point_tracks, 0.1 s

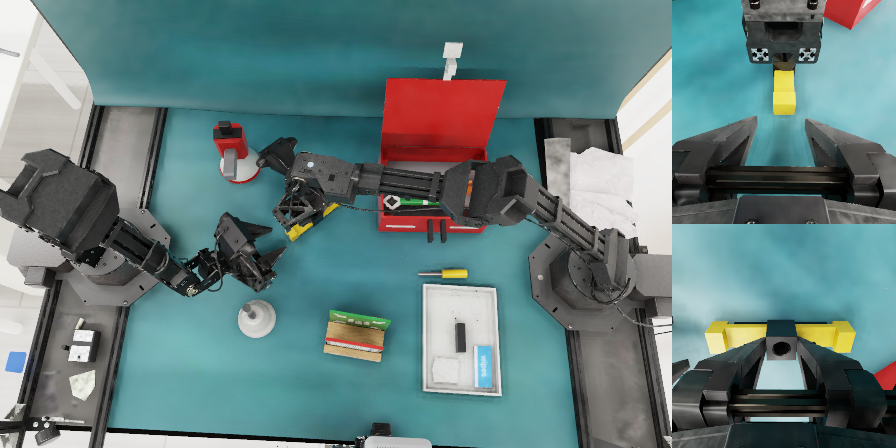R -46 -23 1025, 3 34 94, 77 -60 19, 28. L -126 36 1003, 68 -32 66, 62 73 -28, 42. Camera 988, 0 -34 -94
0: (309.2, 190.0, 0.912)
1: (305.1, 219.9, 1.020)
2: (323.0, 206.3, 1.030)
10: (226.9, 263.2, 0.924)
11: (283.9, 252.6, 0.995)
12: (266.3, 230.2, 1.012)

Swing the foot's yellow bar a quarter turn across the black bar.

0: (308.5, 188.1, 0.908)
1: (306.1, 215.9, 1.018)
2: (318.3, 207.0, 1.024)
10: (227.1, 262.2, 0.925)
11: (284.1, 251.2, 0.995)
12: (266.3, 228.7, 1.012)
